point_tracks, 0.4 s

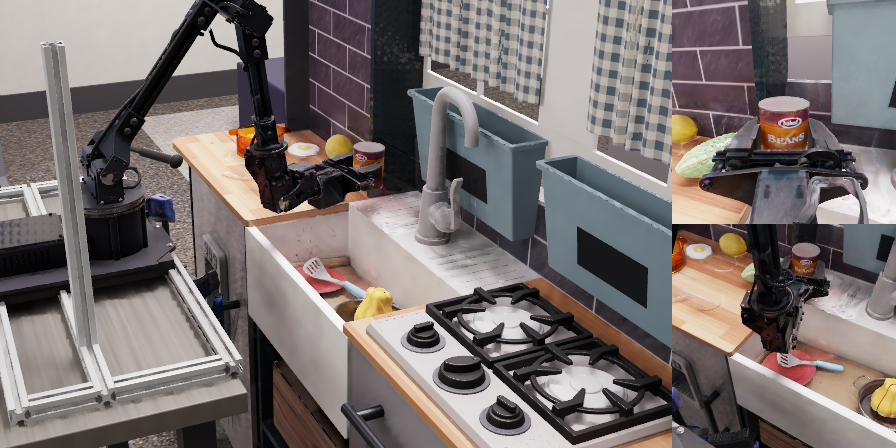R 37 -82 1398, 75 -31 59, 66 33 -67, 45. Camera 697, 0 -91 -41
0: (297.1, 190.3, 1.327)
1: (346.6, 160.0, 1.419)
2: (377.4, 173.0, 1.376)

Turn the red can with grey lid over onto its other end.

0: (309.5, 213.2, 1.341)
1: (369.0, 185.8, 1.417)
2: (379.5, 190.3, 1.402)
